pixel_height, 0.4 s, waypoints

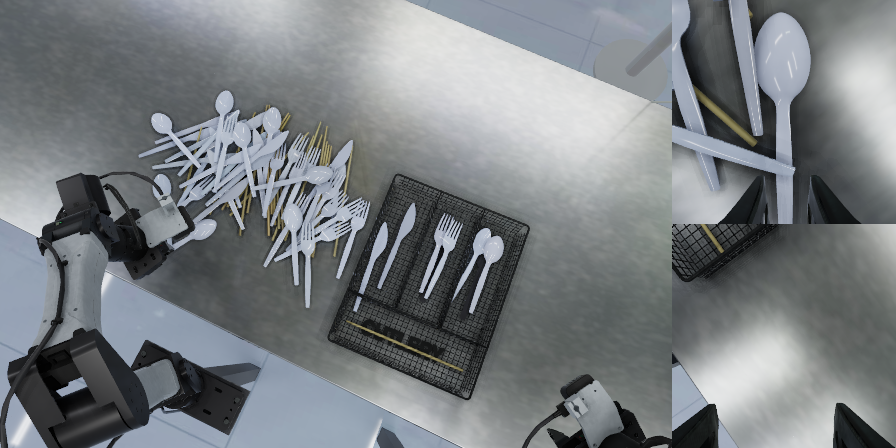R 343 845 -103, -20 94 28, 85 2 53, 58. L -305 954 185, 26 95 17, 54 0 -84, 22. Camera 1002, 0 97 23, 100 0 0

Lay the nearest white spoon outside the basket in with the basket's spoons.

R571425157500500500501 L158250040496500505501
